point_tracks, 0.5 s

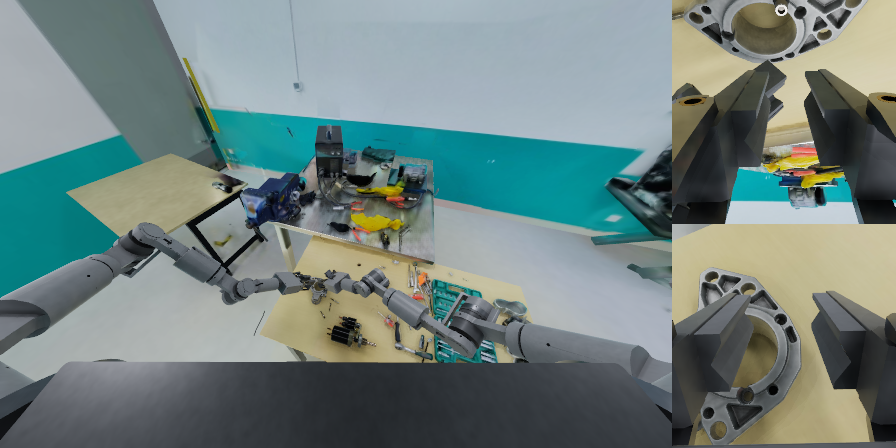R -66 276 967, -47 13 87, 75 -47 47, 35. L -127 273 916, 49 19 85, -70 -50 51, 20. Base. Camera 959, -1 -71 -70
0: (333.8, 280.8, 0.862)
1: (319.0, 280.9, 0.955)
2: (327.3, 274.5, 0.980)
10: (293.1, 282.0, 0.814)
11: (307.4, 277.4, 0.927)
12: (312.6, 282.8, 0.906)
base: (0.000, 0.000, 0.000)

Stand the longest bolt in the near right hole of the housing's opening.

0: (334.2, 280.7, 0.862)
1: (319.4, 280.8, 0.954)
2: (327.7, 274.4, 0.979)
10: (293.1, 281.2, 0.813)
11: (307.3, 276.6, 0.926)
12: (312.7, 282.2, 0.905)
